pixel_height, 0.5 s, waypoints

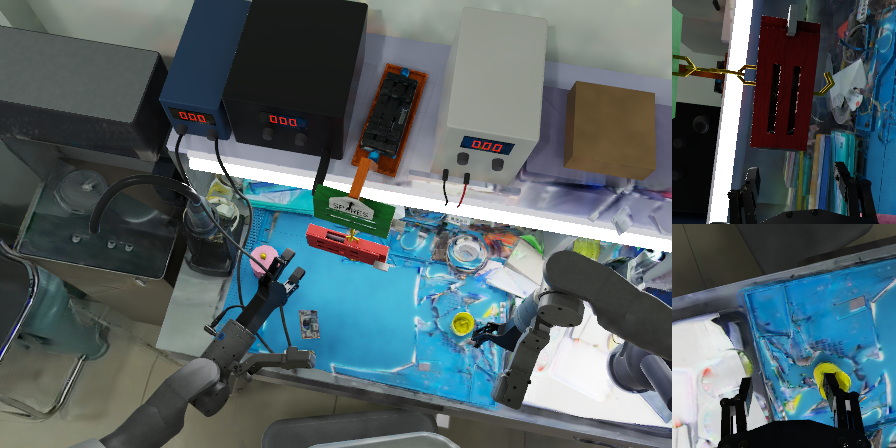R 285 1015 163, -11 98 -15, -93 -5 37, 68. L -74 958 303, 58 0 82, 17 98 -13, 71. Camera 1163, 0 93 37, 100 0 0

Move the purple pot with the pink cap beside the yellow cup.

R499350148500500500501 L285281159465461448501
